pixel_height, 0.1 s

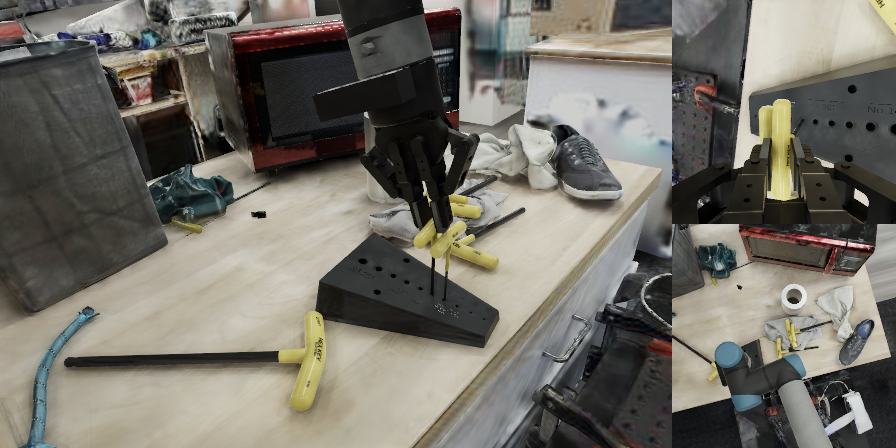R 84 235 437, 21 96 -17, -78 27 56, 13. Camera 369, -4 48 88, 100 8 0

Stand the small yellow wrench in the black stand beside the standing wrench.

R431218130500500499487
